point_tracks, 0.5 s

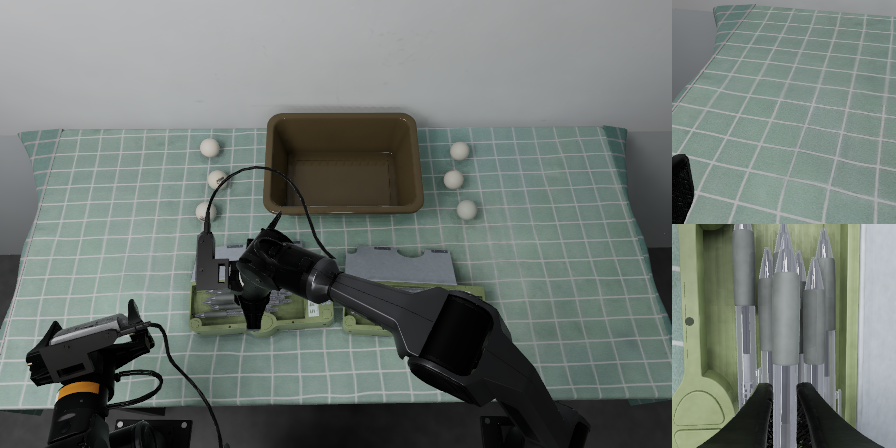R -150 120 814, -26 37 89, -7 -93 36, 10. L -348 139 691, -31 -59 74, 95 -26 19, 99. Camera 871, 1 -43 -91
0: (255.9, 275.2, 0.707)
1: (248.1, 303.0, 0.809)
2: (248.1, 285.8, 0.820)
10: (89.3, 390.5, 0.601)
11: (137.8, 307.8, 0.702)
12: (51.7, 332.5, 0.679)

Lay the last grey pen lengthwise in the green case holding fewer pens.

0: (253.4, 280.1, 0.717)
1: (245.2, 304.9, 0.819)
2: (245.2, 293.5, 0.827)
10: (89.4, 390.5, 0.601)
11: (138.0, 307.8, 0.702)
12: (51.7, 332.5, 0.679)
